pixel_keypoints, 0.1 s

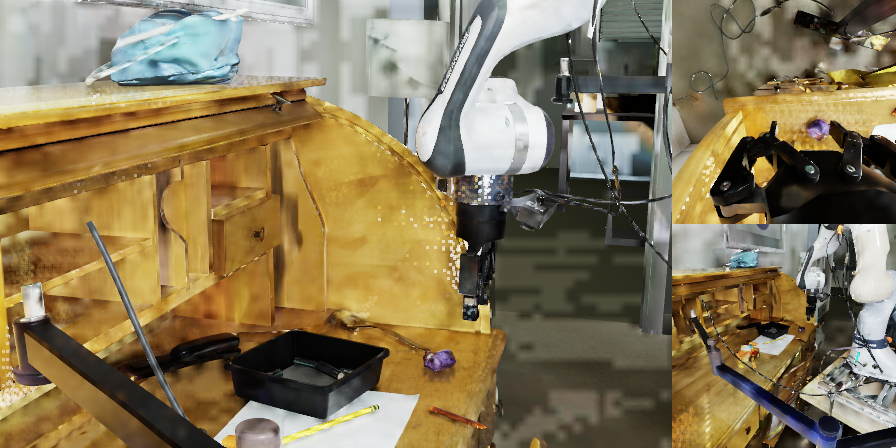R 213 131 1269, -1 98 21, -37 19 -91, 73. Camera 468, 0 -98 -21

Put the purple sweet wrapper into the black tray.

R621523486626627484609652488
